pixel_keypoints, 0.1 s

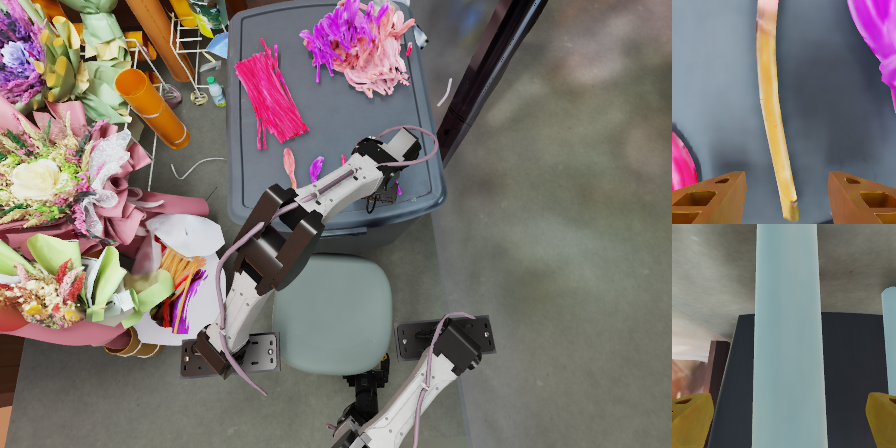R 82 375 1040, 3 -51 86, -100 3 5, 79. L 88 -82 877, 3 7 100, 99 15 -4, 40. Camera 822, -1 -32 -95

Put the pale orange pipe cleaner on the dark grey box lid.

R530753496547696497510697497 L540435489548452490524446491
